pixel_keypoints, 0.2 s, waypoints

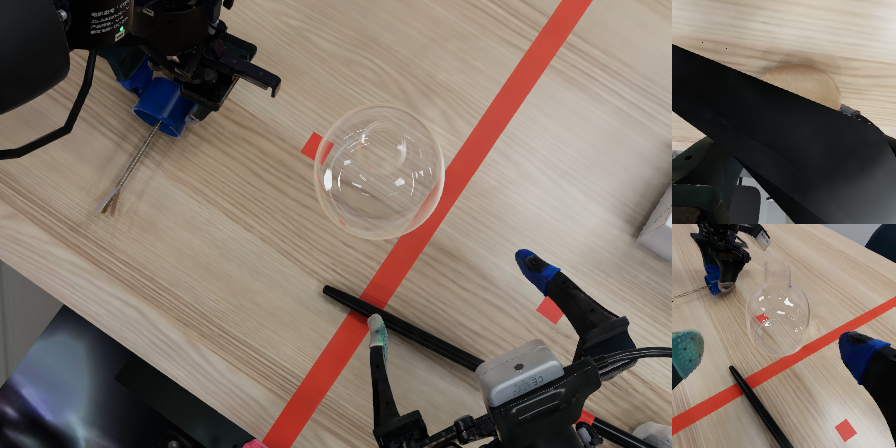R 73 43 683, -39 -82 41, 91 -40 7, 94. L -127 -93 821, -15 45 88, 90 44 -7, 39. Camera 818, 0 -17 -99

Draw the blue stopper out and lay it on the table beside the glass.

R703856501530658500700546500 L343173503350328505327310502
